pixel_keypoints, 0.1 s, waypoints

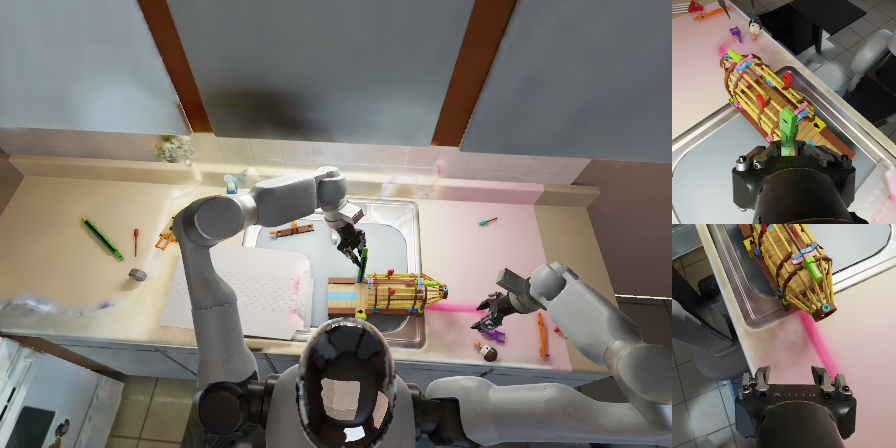R 402 271 1127, -30 45 84, 46 -70 54, 61. L 80 124 1184, 36 74 57, -69 62 -38, 19. Camera 1228, 1 -52 -85

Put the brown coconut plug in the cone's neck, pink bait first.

R683654496646684497660650499 L513518500524564503529558497
